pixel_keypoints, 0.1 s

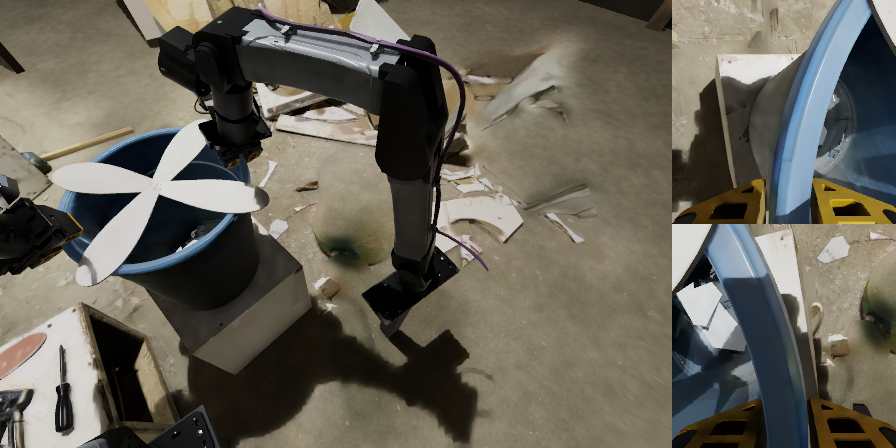R -186 -124 595, -23 40 89, 81 -43 40, 16. L -425 20 490, 1 4 100, 72 -69 2, 17. Camera 697, -1 -55 -84

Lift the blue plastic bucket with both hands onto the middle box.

R402340506401408510410404499 L157520537245519527235531527
